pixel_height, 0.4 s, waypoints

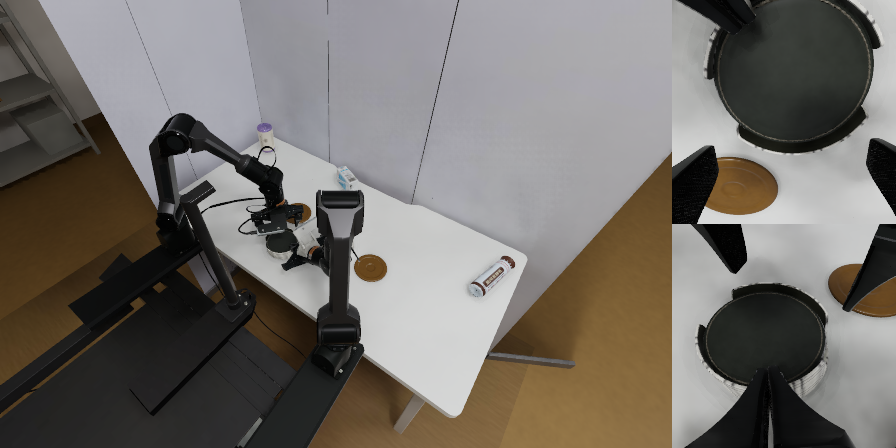R -135 841 657, -61 51 61, 71 0 71, 0. L -184 823 736, -3 99 15, -97 0 -23, 99. Camera 890, 0 74 67, 100 0 0

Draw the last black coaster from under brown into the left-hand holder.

R292247054501499501500 L279221079497501500501
